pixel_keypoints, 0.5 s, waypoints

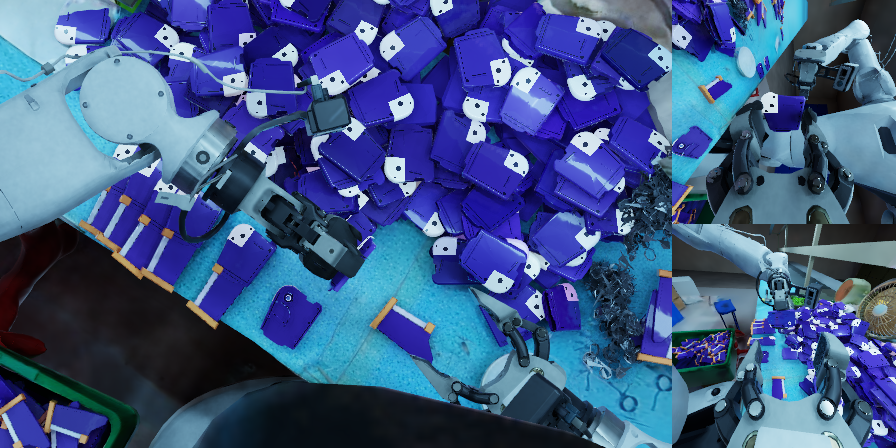R 99 92 824, -76 -64 11, 65 -76 0, 74. L 10 33 858, 81 58 12, 11 5 -99, 48. Camera 1050, 0 -17 -99

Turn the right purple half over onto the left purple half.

R749831495610759495681636496 L399503489498603570470572541
